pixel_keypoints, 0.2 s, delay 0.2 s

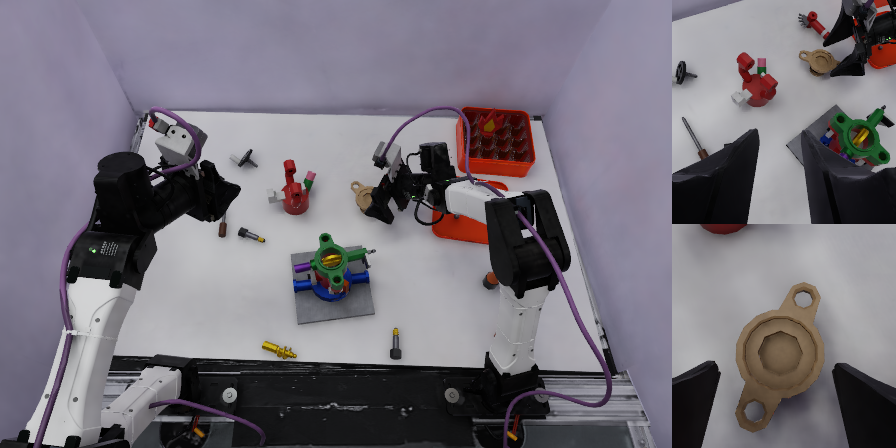R 96 -65 1086, -78 -5 62, 42 -77 47, 82. L -185 -67 767, 53 -52 67, 84 37 -39, 30. Camera 965, 0 -51 -86

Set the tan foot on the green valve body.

R575463523522487521540438522 L336495500402448500380433500
